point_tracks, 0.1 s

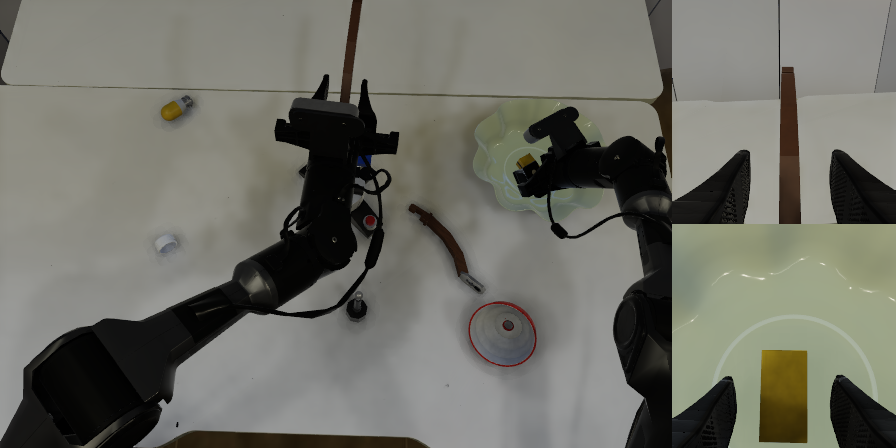R 324 -91 945, -25 -8 96, 86 -48 19, 47. L 10 -166 709, 13 -88 45, 99 12 -5, 39. Camera 863, 0 -38 -93
0: (582.3, 167.9, 0.829)
1: (517.2, 178.0, 0.939)
2: (549.6, 159.4, 0.951)
10: (331.3, 171.5, 0.655)
11: (368.2, 92.1, 0.708)
12: (320.6, 86.8, 0.710)

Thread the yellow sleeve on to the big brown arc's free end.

0: (580.6, 166.8, 0.830)
1: (515.8, 176.3, 0.939)
2: (548.8, 157.4, 0.951)
10: (331.2, 171.5, 0.655)
11: (367.7, 92.0, 0.708)
12: (320.9, 86.8, 0.710)
